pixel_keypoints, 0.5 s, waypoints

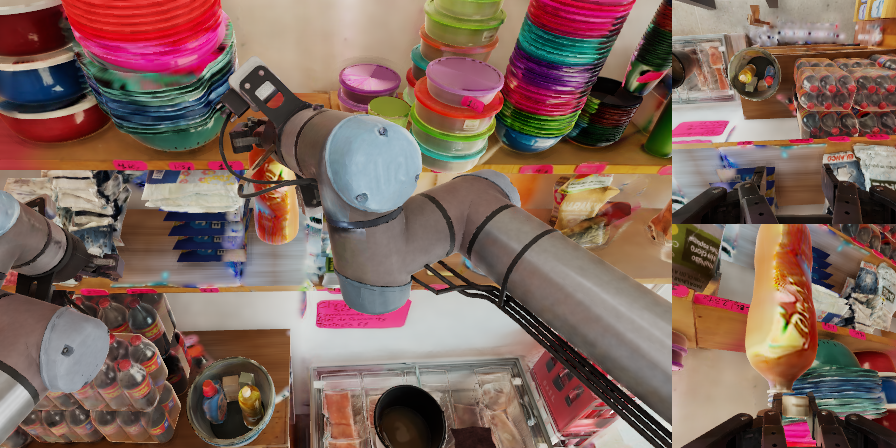R -105 -144 611, -46 -32 83, -88 31 -37, 24. L -412 86 741, -7 31 95, -100 -3 -7, 54. Camera 863, 5 -71 -70

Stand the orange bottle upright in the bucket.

R427548706405507663394514679 L225549500238574500287575500
